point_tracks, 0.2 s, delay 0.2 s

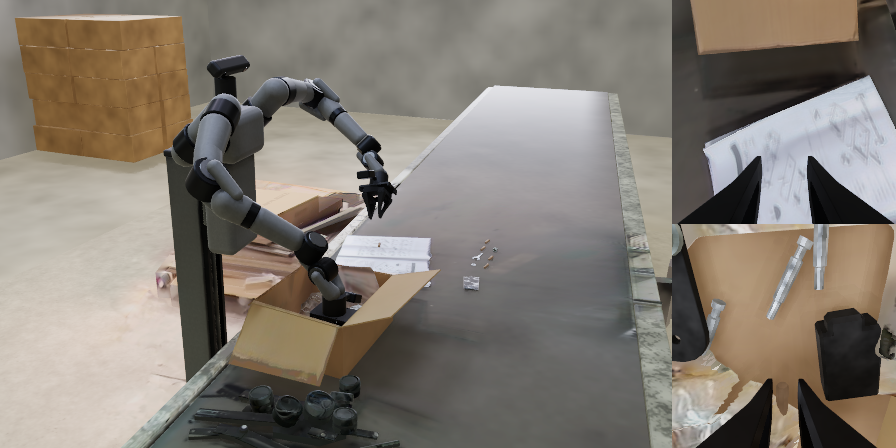R -4 292 1603, 0 94 34, 88 15 -44, 16. L 117 -27 1994, -12 90 -41, -88 10 47, 29. Camera 839, 0 -94 -34
0: (334.2, 300.2, 1.562)
1: (327.9, 343.5, 1.611)
2: (341.1, 347.0, 1.595)
10: (379.0, 179.8, 2.043)
11: (367.9, 215.7, 2.005)
12: (382.7, 214.0, 1.982)

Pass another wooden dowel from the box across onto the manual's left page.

0: (334.1, 301.0, 1.563)
1: (330.6, 344.8, 1.609)
2: (337.9, 346.8, 1.600)
10: (379.0, 179.7, 2.043)
11: (367.7, 215.7, 2.005)
12: (382.8, 214.0, 1.982)
